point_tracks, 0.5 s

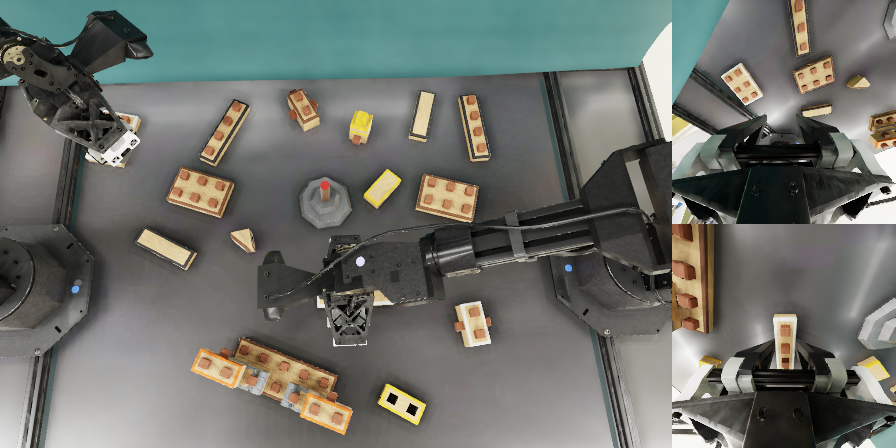R 17 113 687, -1 29 96, -4 -96 29, 30. L -320 -115 616, -1 27 96, 78 61 -17, 50. Camera 704, 1 -29 -96
0: (349.6, 283.6, 0.572)
1: (347.7, 312.0, 0.680)
2: (346.2, 279.9, 0.695)
10: (58.1, 95.1, 0.501)
11: (126.7, 156.8, 0.610)
12: (92.7, 128.5, 0.622)

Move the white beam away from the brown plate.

0: (348.7, 281.9, 0.573)
1: (348.0, 317.1, 0.678)
2: (345.9, 272.5, 0.698)
10: (58.0, 95.0, 0.501)
11: (126.7, 156.8, 0.610)
12: (92.5, 128.3, 0.622)
